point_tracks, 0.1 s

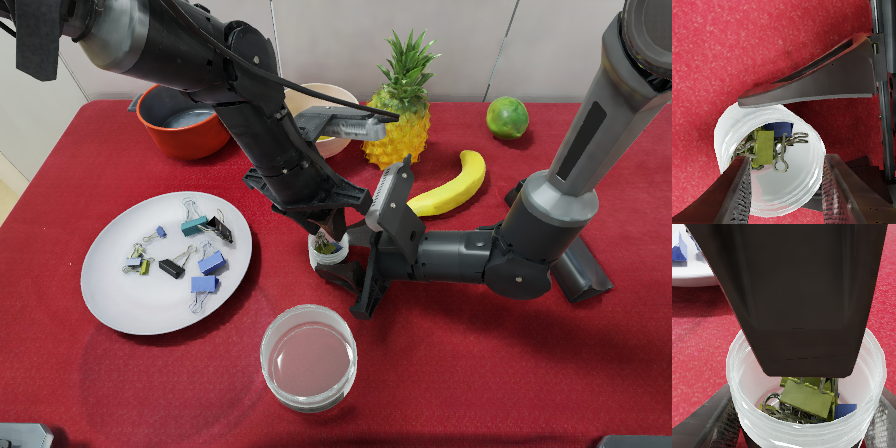R -4 39 507, -84 1 55, 35 -75 56, 51. L -11 3 468, 35 57 74, 81 21 -54, 30. Camera 458, -1 -59 -81
0: (419.6, 256.6, 0.442)
1: (323.0, 275.3, 0.488)
2: (342.2, 232.8, 0.527)
10: (282.1, 157.9, 0.379)
11: (343.5, 230.8, 0.455)
12: (310.9, 222.3, 0.482)

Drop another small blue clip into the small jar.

0: (419.6, 256.6, 0.442)
1: (323.6, 274.1, 0.489)
2: (341.7, 233.9, 0.526)
10: (281.9, 157.7, 0.379)
11: (343.4, 230.6, 0.455)
12: (310.8, 222.1, 0.482)
